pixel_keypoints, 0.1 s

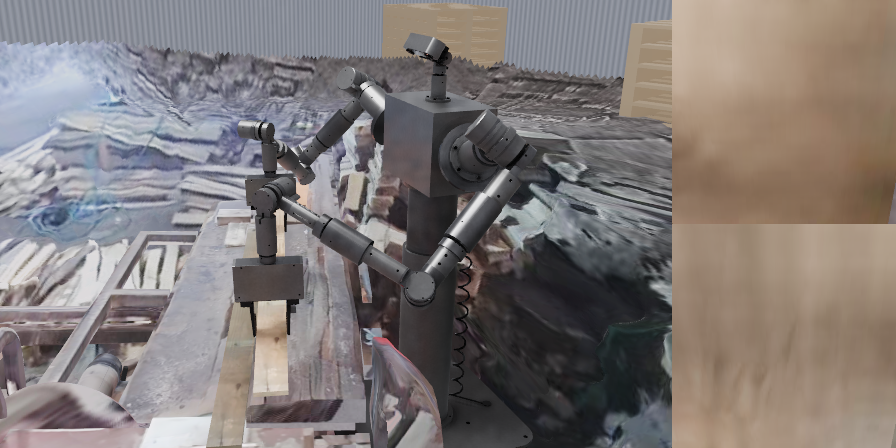R -190 10 2164, 2 94 35, -100 4 -6, 66. L -142 229 1574, 2 94 35, 100 -4 6, 66. Camera 873, 0 -94 -34

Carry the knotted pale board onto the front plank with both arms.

R456445514468500513446501513 L460574518477645516447648517
